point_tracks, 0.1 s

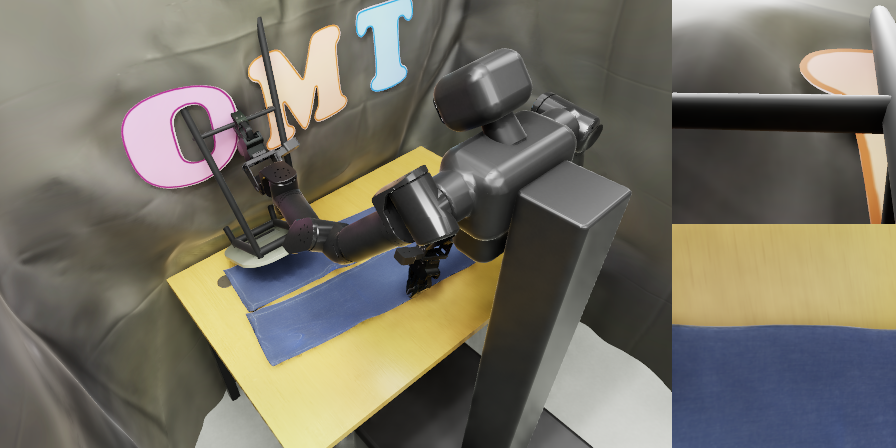R 237 212 1533, -29 83 48, -47 -56 68, 10. L -291 -312 1419, -49 -87 -2, -38 20 90, 14. Camera 1208, -7 -75 -66
0: (427.3, 261.6, 1.476)
1: (415.5, 295.6, 1.522)
2: (409.9, 289.4, 1.543)
10: (254.8, 151.5, 1.421)
11: (233.1, 117.2, 1.435)
12: (235.4, 112.4, 1.404)

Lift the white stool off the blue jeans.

0: (427.3, 261.6, 1.475)
1: (414.6, 294.6, 1.526)
2: (410.8, 290.4, 1.539)
10: (258.5, 153.7, 1.412)
11: (237.4, 117.7, 1.418)
12: (238.8, 115.1, 1.399)
